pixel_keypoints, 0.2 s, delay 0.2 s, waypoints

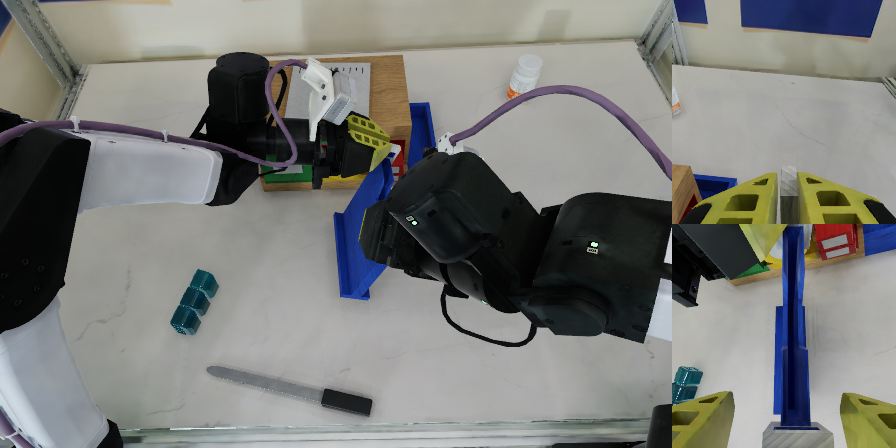R 71 9 518, -31 -15 94, 93 17 33, 52. L 60 -100 590, 99 1 13, 7 79 -61, 8. Camera 619, -5 -54 -84

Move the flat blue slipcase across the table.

R619550518532509515591524515 L452378500548391504545375496
